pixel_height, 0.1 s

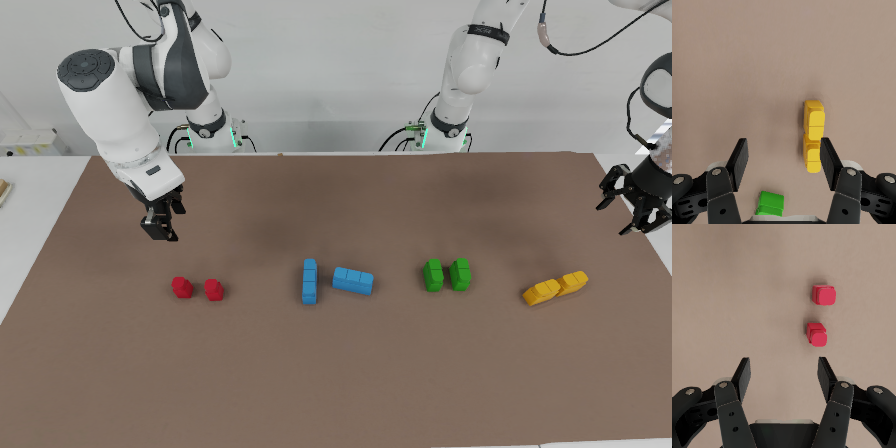R -316 601 429, 0 100 0, 2 0 -100, 66. L 602 598 455, 0 100 0, 28 0 -96, 66. Camera 791, 2 81 59, 100 -2 0

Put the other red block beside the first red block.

R177223192500500500499 L613219193500500500500
